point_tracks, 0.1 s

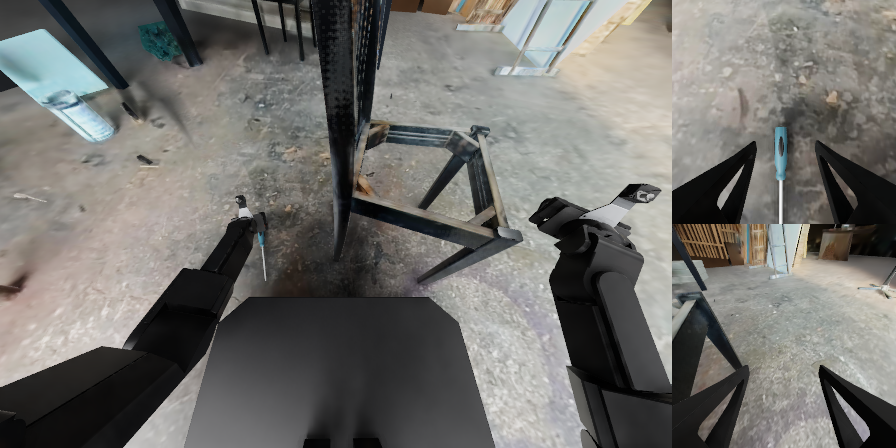R 531 -30 434, 53 -49 69, 82 50 -27, 79. L -324 -10 749, -18 -17 97, 96 -23 14, 69. Base. Camera 768, 2 -50 -86
0: (586.5, 239.4, 0.351)
1: (541.9, 201.1, 0.448)
2: (591.6, 221.9, 0.421)
10: (246.1, 226.9, 0.633)
11: (266.0, 218.8, 0.755)
12: (243.2, 224.0, 0.743)
base: (0.000, 0.000, 0.000)

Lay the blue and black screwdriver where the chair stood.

0: (586.5, 239.5, 0.351)
1: (541.7, 201.1, 0.448)
2: (591.7, 222.0, 0.421)
10: (246.1, 227.4, 0.633)
11: (266.0, 219.4, 0.756)
12: (243.0, 224.5, 0.743)
